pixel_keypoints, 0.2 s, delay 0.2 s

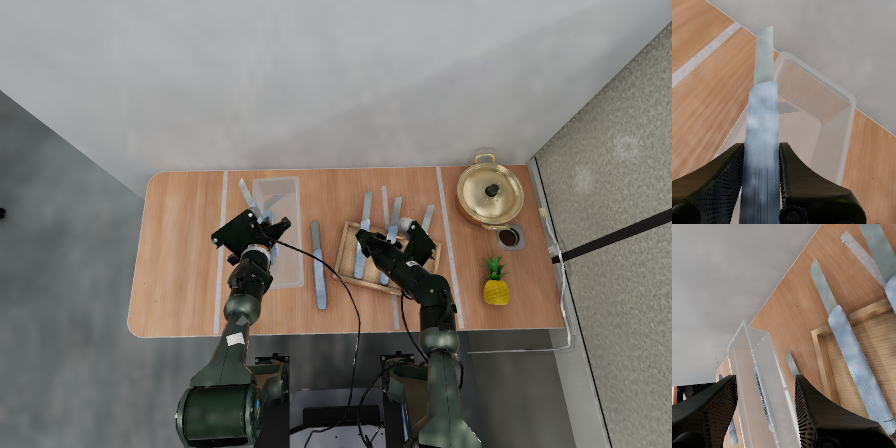R 69 35 801, -48 -43 76, 56 52 65, 39. L -179 7 875, -8 -46 89, 81 -54 -21, 24. Camera 931, 0 -32 -95

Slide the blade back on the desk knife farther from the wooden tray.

R564550510522502503530522499 L437541468450501476444507473
